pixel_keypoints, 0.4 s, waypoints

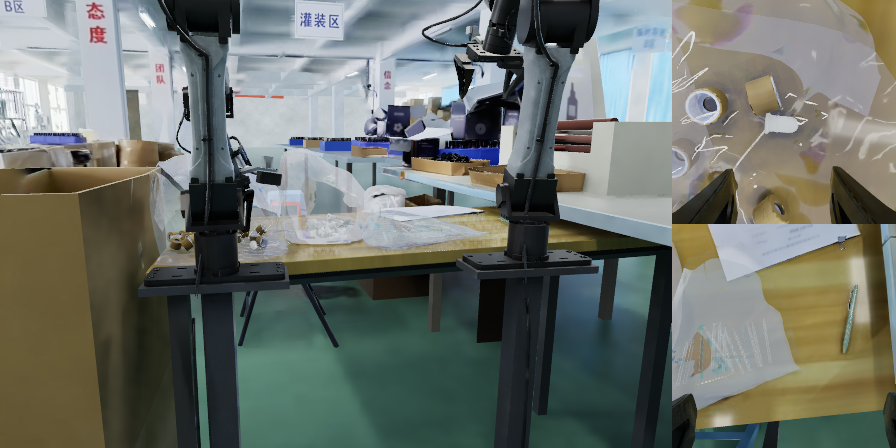R 317 -283 992, -8 78 63, 98 -4 17, 98. L -184 -2 902, 26 93 27, 40 15 -90, 50. Camera 220, 0 -98 -19

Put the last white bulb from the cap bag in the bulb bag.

R664217501620303499673303500 L391422512414513516407506507
